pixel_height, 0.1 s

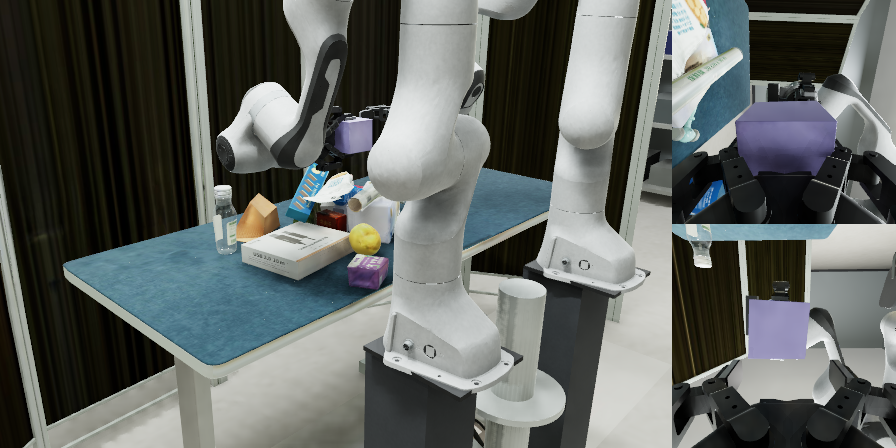R 92 260 1433, -71 -1 -70, 70 -1 -71, 85. L 29 288 1383, 72 4 69, -1 -100 7, 65. Camera 564, 0 34 94, 100 0 0

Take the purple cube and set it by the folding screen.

R372124291501500500500 L350129290508498501499
